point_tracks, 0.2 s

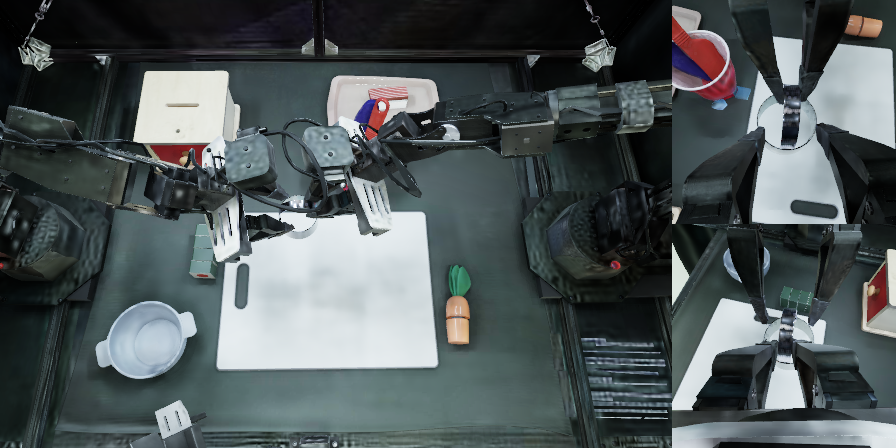R -33 -23 605, -72 39 58, -24 -92 32, 10. L -72 -17 606, 69 11 71, 21 92 -35, 40. Camera 766, 1 -36 -93
0: (380.4, 166.8, 0.535)
1: (314.6, 217.6, 0.600)
2: (309.7, 197.4, 0.610)
10: (203.8, 197.8, 0.521)
11: (287.0, 231.6, 0.596)
12: (279.8, 191.9, 0.617)

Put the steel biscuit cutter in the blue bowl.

0: (380.4, 166.8, 0.535)
1: (313.8, 214.0, 0.602)
2: (310.5, 200.8, 0.608)
10: (209.2, 198.3, 0.526)
11: (288.5, 218.2, 0.608)
12: (286.1, 205.1, 0.615)
